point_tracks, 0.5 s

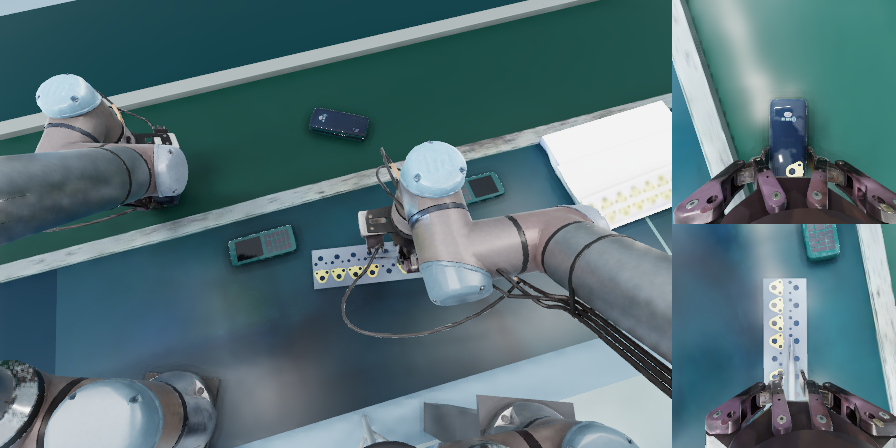R 130 52 753, 3 39 92, -10 -91 39, 29. L -396 -70 856, 4 40 92, 6 -92 39, 62. Camera 748, -3 -39 -92
0: (410.9, 227.1, 0.643)
1: (404.1, 262.4, 0.743)
2: (399.8, 238.9, 0.763)
10: (130.7, 163.6, 0.746)
11: (163.4, 176.7, 0.872)
12: (154.4, 209.1, 0.840)

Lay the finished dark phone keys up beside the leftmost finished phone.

0: (427.1, 178.2, 0.602)
1: (408.4, 242.5, 0.680)
2: (393.1, 191.9, 0.728)
10: (119.7, 151.4, 0.707)
11: (154.2, 174.6, 0.825)
12: (149.6, 191.8, 0.809)
